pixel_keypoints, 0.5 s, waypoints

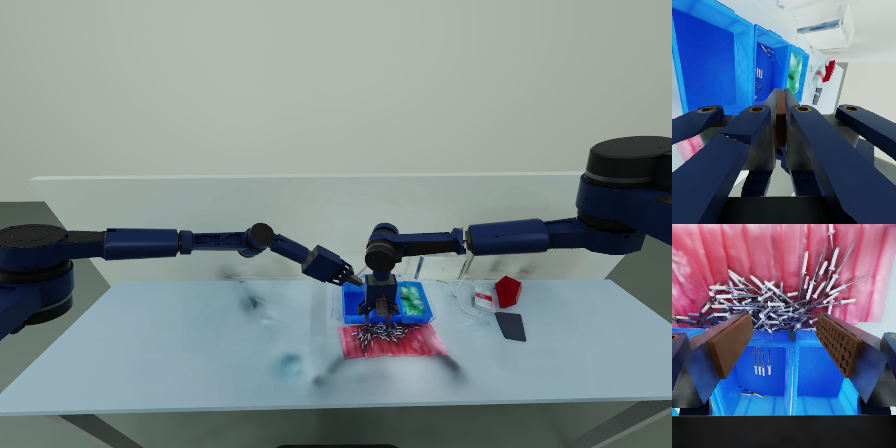R 129 301 715, 4 84 55, -100 4 2, 57. L 66 178 711, 77 46 44, 62 -71 -34, 0. Base. Camera 696, 0 -84 -54

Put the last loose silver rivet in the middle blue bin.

R542614524550651520530652519 L491564500523582500519588500 B500500500
